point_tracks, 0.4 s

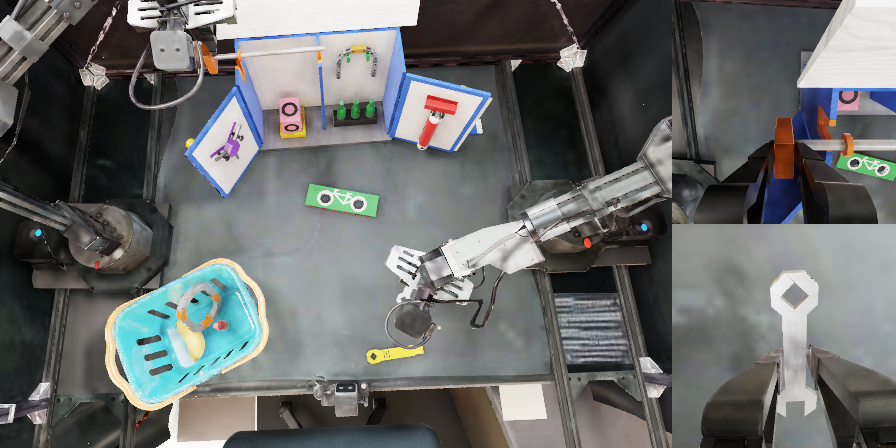R 151 112 736, -10 31 95, -89 -45 5, 14. L -221 -294 639, 1 25 97, 100 -9 1, 14. Camera 814, -1 -25 -97
0: (434.3, 269.3, 0.622)
1: (420.7, 285.0, 0.735)
2: (405.1, 277.1, 0.737)
10: (176.4, -8.3, 0.523)
11: (216.2, 50.7, 0.639)
12: (196.5, 52.3, 0.639)

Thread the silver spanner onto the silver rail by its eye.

0: (440.7, 257.7, 0.605)
1: (410.8, 279.7, 0.711)
2: (402.4, 273.5, 0.710)
10: (163.8, -6.3, 0.472)
11: (216.4, 50.2, 0.587)
12: (204.5, 51.8, 0.590)
